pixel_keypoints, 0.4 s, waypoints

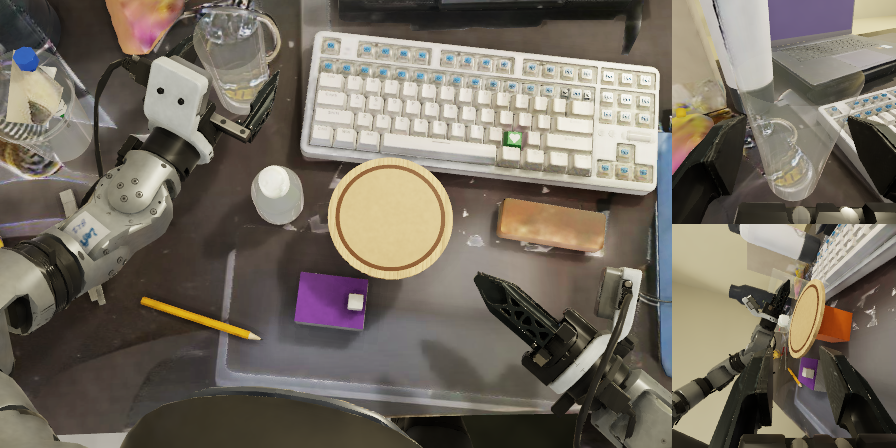R 132 52 634, -72 -65 24, 27 6 96, 35. L -97 -157 704, 46 -81 36, 88 46 -10, 79. Camera 729, 0 -23 -97

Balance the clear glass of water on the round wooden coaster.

R832727386688591425717560418 L333398498446288496354219498
